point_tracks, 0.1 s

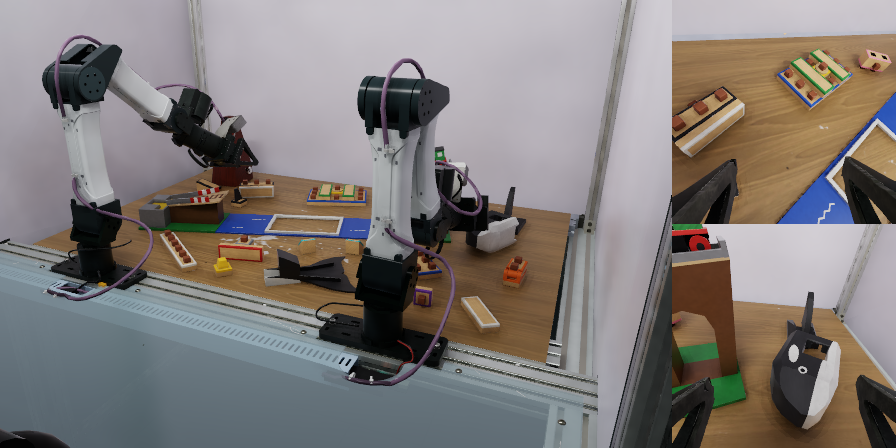R 261 -34 1148, 50 -16 85, 86 5 -50, 89. L -231 -157 1410, 69 33 64, 67 3 -74, 68. Camera 503, 0 -93 -37
0: (442.1, 216.5, 1.046)
1: (436.6, 206.8, 1.175)
2: (488.3, 208.4, 1.120)
10: (205.2, 142.4, 1.333)
11: (254.8, 161.4, 1.378)
12: (235.8, 163.2, 1.443)

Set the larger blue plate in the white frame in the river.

10: (226.8, 140.5, 1.390)
11: (270.6, 167.7, 1.402)
12: (262.9, 161.8, 1.481)
